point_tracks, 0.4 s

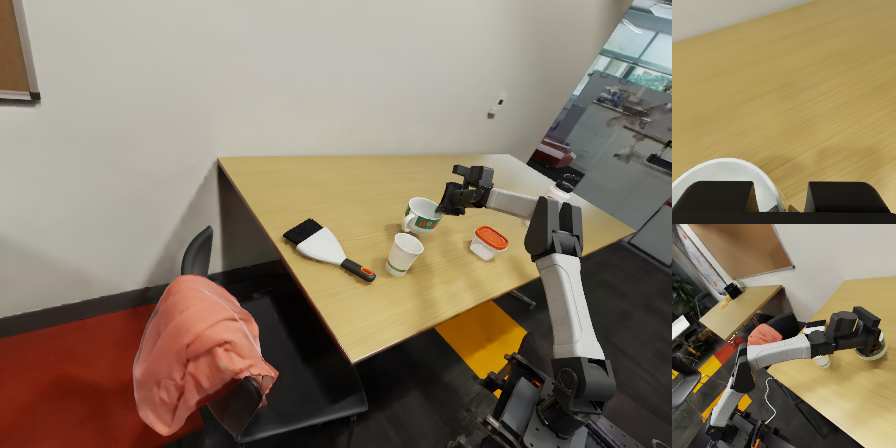R 351 -42 1192, -29 -6 96, 93 22 30, 7. Camera 645, 29 -78 -55
0: (460.4, 212.8, 1.077)
1: (435.0, 210.9, 1.188)
2: (441.6, 212.7, 1.196)

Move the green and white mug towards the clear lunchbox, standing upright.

0: (473.5, 216.9, 1.109)
1: (452.0, 215.8, 1.226)
2: (456.9, 217.8, 1.229)
